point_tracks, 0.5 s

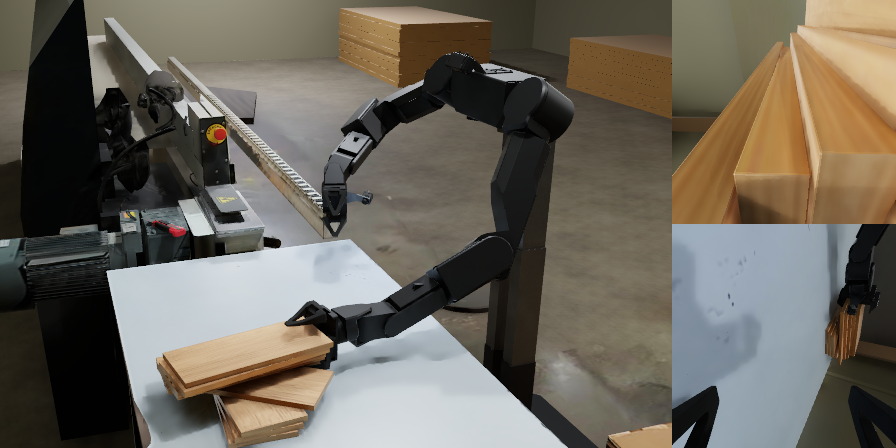R -3 -3 2099, 2 77 -64, 0 -64 -77, 84. L -89 235 1540, -84 16 -52, -2 94 33, 82. Camera 835, 0 -94 -34
0: (334.3, 189.8, 2.176)
1: (335.0, 234.9, 2.139)
2: (335.1, 210.2, 2.060)
10: (341.8, 328.8, 1.602)
11: (290.9, 365.6, 1.557)
12: (291.0, 319.6, 1.523)

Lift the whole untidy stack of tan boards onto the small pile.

0: (334.3, 189.9, 2.176)
1: (335.0, 234.9, 2.139)
2: (335.1, 210.4, 2.060)
10: (343.3, 329.5, 1.605)
11: (293.0, 367.3, 1.562)
12: (292.1, 321.7, 1.527)
